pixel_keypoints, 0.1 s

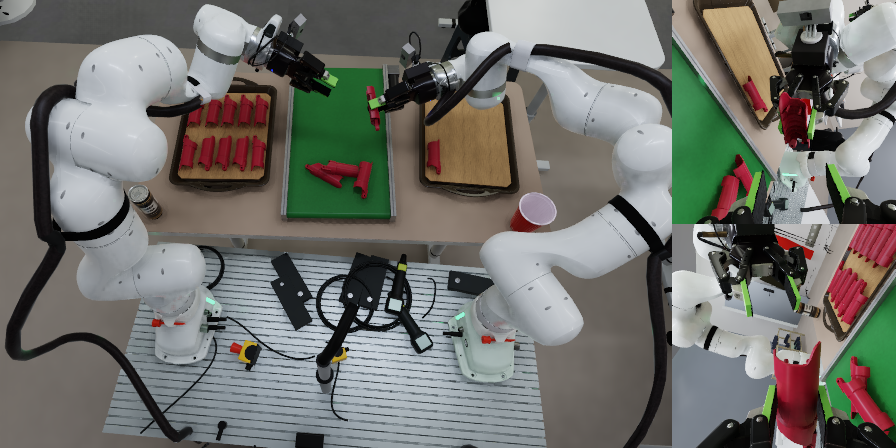R 98 -307 1100, -94 35 -1, 3 9 100, 39. L -17 -352 1077, 88 42 23, 31 -12 -94, 57. Camera 1085, 1 -42 -91

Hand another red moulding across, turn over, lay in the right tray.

R596303496554337538555341502 L461266492504305520489323503
